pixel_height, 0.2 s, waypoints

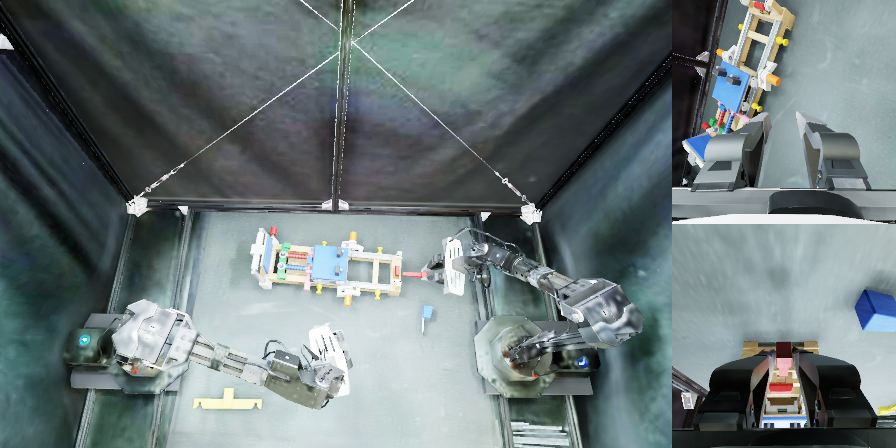R 280 1175 420, -50 86 4, -9 -1 -100, 13. L 44 1040 216, 19 78 59, 31 52 -79, 24. Camera 1236, 3 90 44, 100 -3 0

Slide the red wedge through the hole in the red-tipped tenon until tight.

R424274059499501500487 L342340197500501500501
